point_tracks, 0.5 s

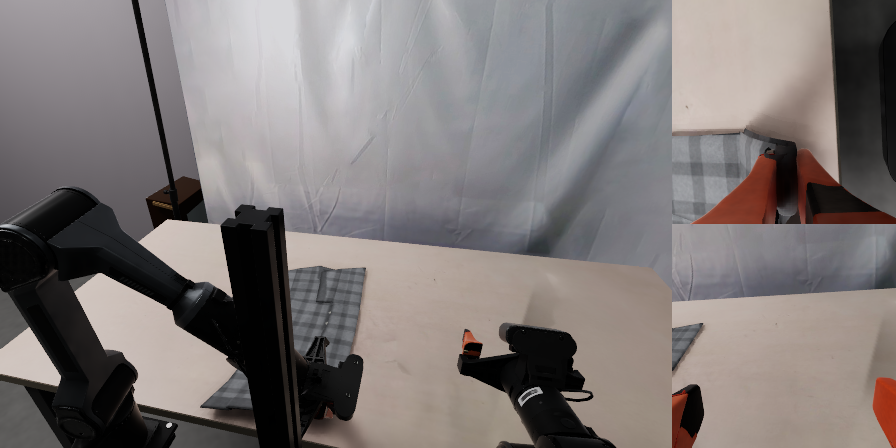R 262 188 576, 9 -25 96, 99 12 -6, 100. L -16 295 590, 35 68 65, -24 73 -63, 12. Camera 620, 0 -87 -49
0: (535.2, 396.9, 0.460)
1: (463.5, 337.9, 0.579)
2: (540.9, 348.7, 0.572)
10: (294.6, 376.8, 0.512)
11: (323.4, 417.2, 0.580)
12: (328.4, 396.6, 0.600)

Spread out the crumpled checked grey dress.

10: (294.7, 376.1, 0.510)
11: (319.4, 424.8, 0.571)
12: (327.6, 390.7, 0.605)
